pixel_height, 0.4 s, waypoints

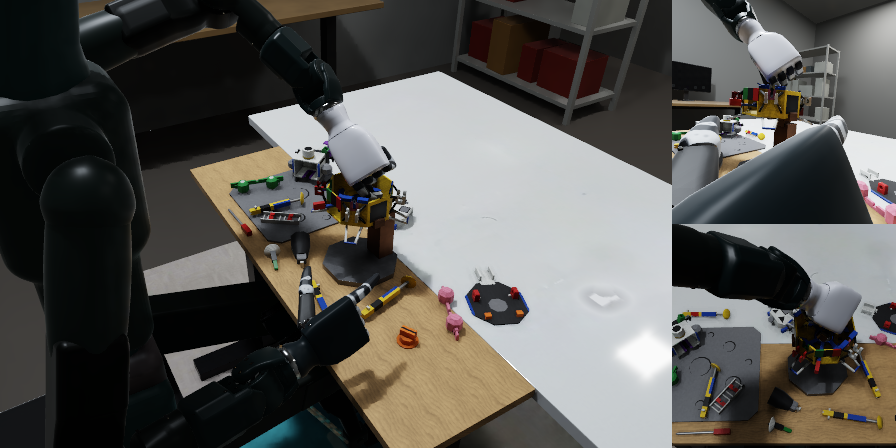R 15 598 687, 24 -29 93, 96 -8 -27, 96, tips -20 13 210, -14 127 207, -28 67 143, -46 80 131, -69 90 130. L 68 581 897, 36 93 10, 28 0 -96, 9, tips 9 79 216, 3 110 212, 16 74 153, 34 84 140, 58 94 142. Camera 747, 0 58 81, 100 1 0

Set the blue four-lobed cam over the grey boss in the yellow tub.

R348275149500500500500 L373197165500499500491
